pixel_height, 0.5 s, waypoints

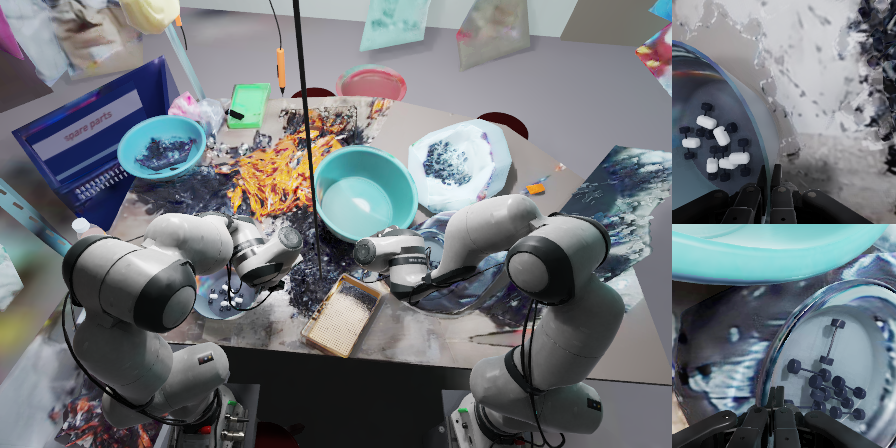R 219 1181 613, 44 83 32, 84 -52 18, 4. L -258 1185 529, -38 92 1, 92 38 -9, 7. Camera 1264, -1 83 55, 100 1 0

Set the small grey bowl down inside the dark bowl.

R413267109500499500496 L264282120503502500493
